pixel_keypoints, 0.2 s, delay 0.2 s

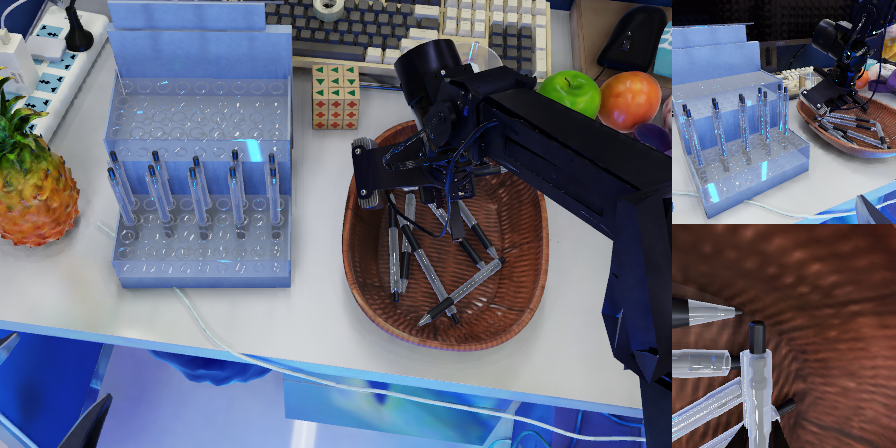R 123 -54 872, 5 16 99, -13 -98 17, 9. L -216 115 560, 52 -69 50, 85 46 -25, 88. Camera 724, 4 -55 -83

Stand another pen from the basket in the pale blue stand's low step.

R628351437611402449610375446 L115897500
